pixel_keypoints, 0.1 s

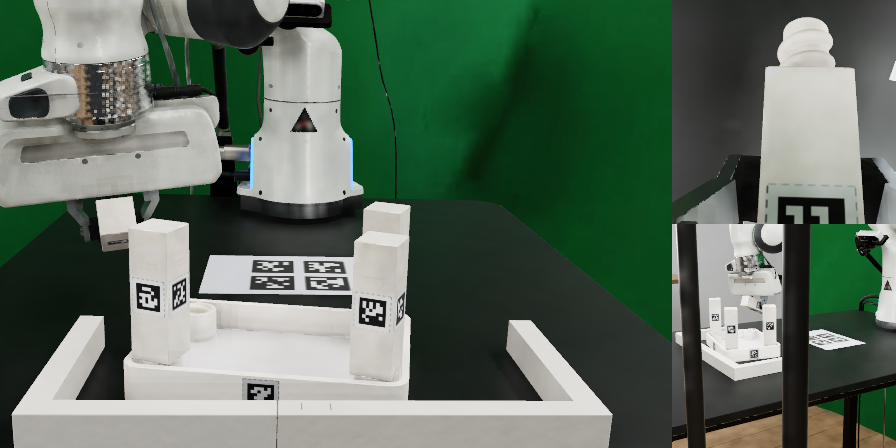R -206 0 748, 0 91 41, 95 -13 28, 31. Camera 276, 3 -97 -24

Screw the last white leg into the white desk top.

R279293520275493487320483487
